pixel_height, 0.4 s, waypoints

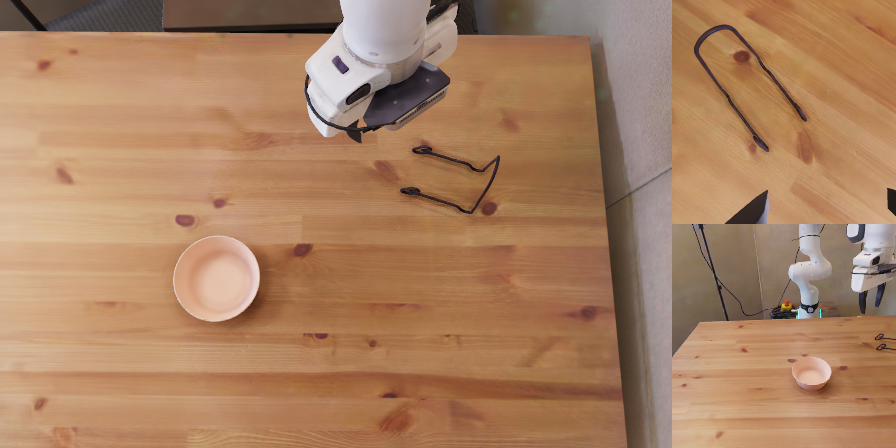R 61 784 338, 8 100 -6, -81 3 -59, 84. Camera 954, 0 97 23, 100 1 0

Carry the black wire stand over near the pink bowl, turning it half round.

R495152187504437509500
